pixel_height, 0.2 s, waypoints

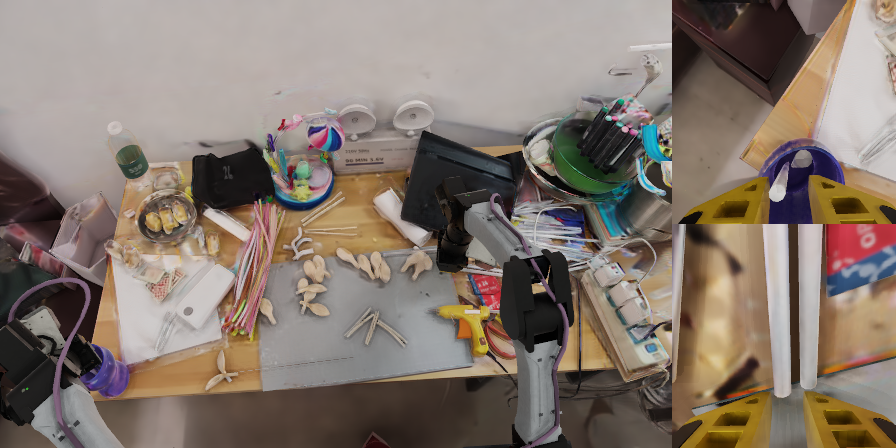R 260 1047 502, 0 100 -1, -17 -1 -98, 16. L -474 877 237, -34 83 44, 78 -1 62, 20. Camera 1061, 0 87 50, 100 0 0

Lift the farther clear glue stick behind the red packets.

R454261017501499500499 L070355184500500499501
